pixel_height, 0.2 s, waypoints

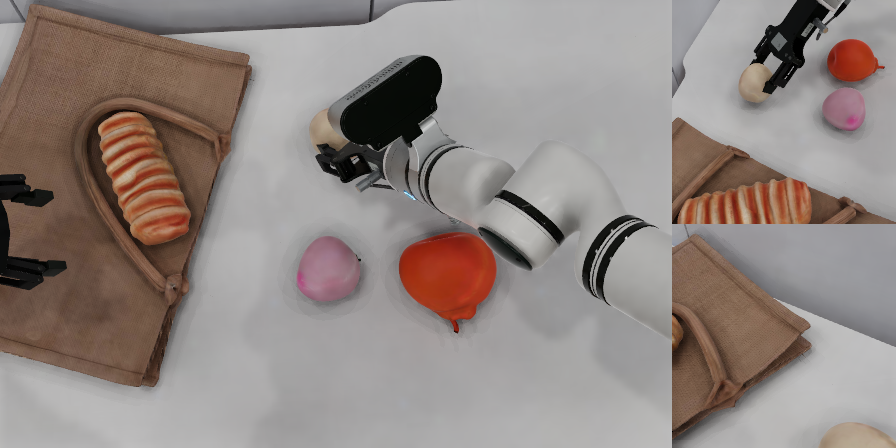R 15 879 374, -39 77 51, 79 0 61, 50. L -254 757 234, 62 77 16, 26 0 -97, 59. Camera 932, 0 95 30, 100 0 0

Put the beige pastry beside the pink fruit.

R324167068501482499459 L039232174500500500501
